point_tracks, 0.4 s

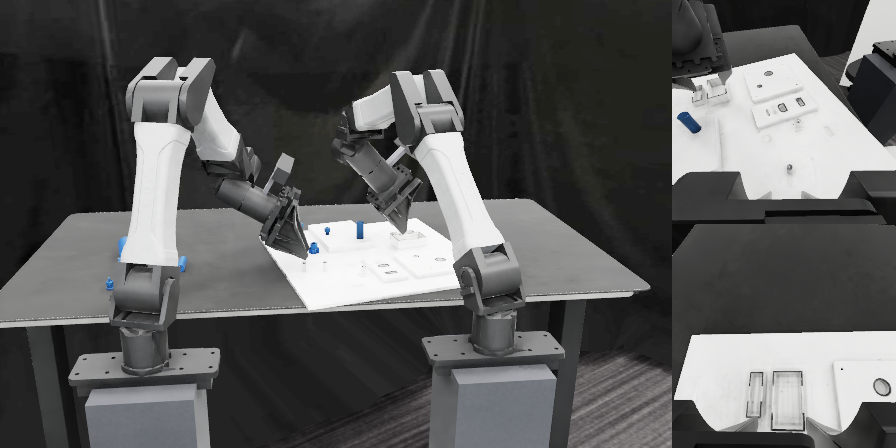R 127 1 1393, 63 61 48, 32 36 -88, 49. L -65 52 1268, 87 46 16, -3 38 -92, 30. Camera 496, 0 -95 -32
0: (361.7, 188.2, 1.335)
1: (389.9, 218.8, 1.423)
2: (403.0, 230.6, 1.363)
10: (246.3, 222.4, 1.248)
11: (301.3, 256.8, 1.244)
12: (303.2, 245.9, 1.291)

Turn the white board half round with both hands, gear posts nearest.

0: (362.7, 202.4, 1.345)
1: (391.8, 233.3, 1.430)
2: (405.6, 244.1, 1.365)
10: (247.5, 234.9, 1.253)
11: (301.7, 269.8, 1.247)
12: (303.5, 260.1, 1.294)
